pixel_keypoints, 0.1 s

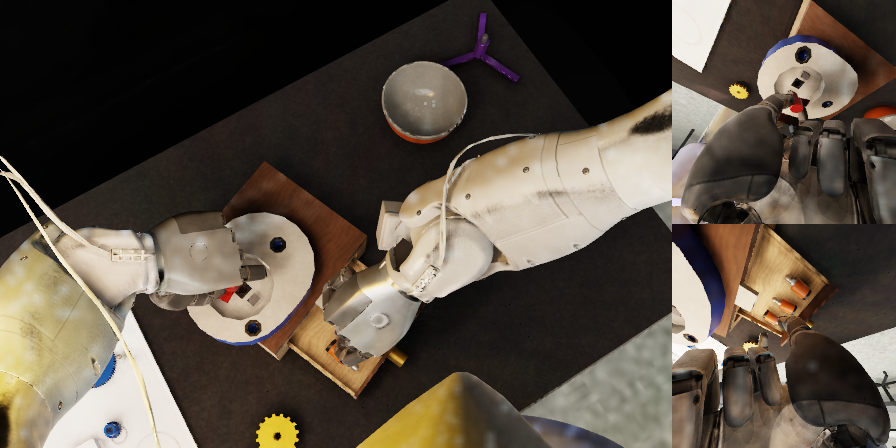R 25 131 859, -21 17 96, 78 -56 27, 28, tips -44 -75 195, -40 -113 198, -22 -78 99, -2 -81 93, 16 -87 81. L -129 73 819, 5 24 97, 83 -54 10, 16, tips -40 83 188, -40 112 194, -20 79 100, 0 81 94, 18 85 83. Camera 955, 0 -30 -95

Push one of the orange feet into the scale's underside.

R529679530494692527519662525t500500500i500500500 L372563500402583499389597501t500500500i500500500
